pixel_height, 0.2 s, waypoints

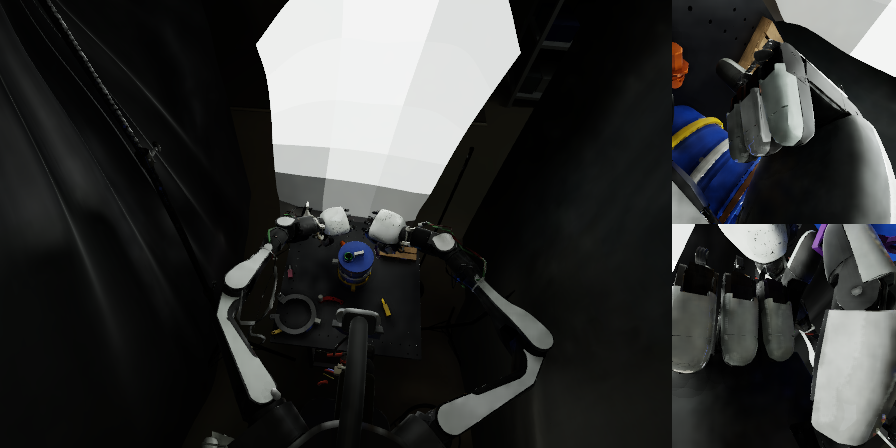R 153 974 591, -42 89 -18, 79 26 -55, 6, tips 39 88 65, 40 56 69, 22 74 4, 36 74 -10, 49 73 -28. L 36 1104 701, 27 96 -2, 85 -23 47, 37, tips 24 -101 85, 23 -38 86, 23 -73 23, 40 -70 13, 57 -68 2. Camera 1168, 2 83 56, 100 -3 0

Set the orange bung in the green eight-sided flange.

R375266176493478495494t500500500 L340238055499502499497t500499500i500501500
